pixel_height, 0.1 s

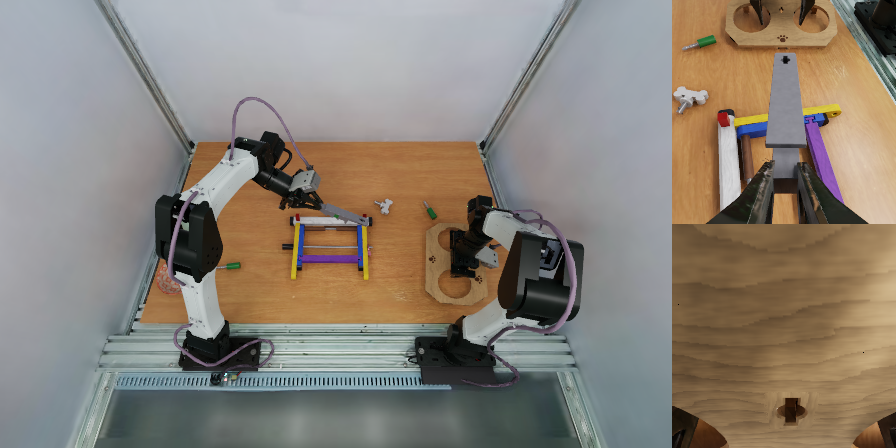R 356 832 359, -4 100 1, -17 0 -99, 92. L -48 658 447, 81 55 -20, -22 -4 -98, 14. Camera 858, 0 86 51, 100 0 0

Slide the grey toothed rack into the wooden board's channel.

R456260038500500501501 L318205201500500500486
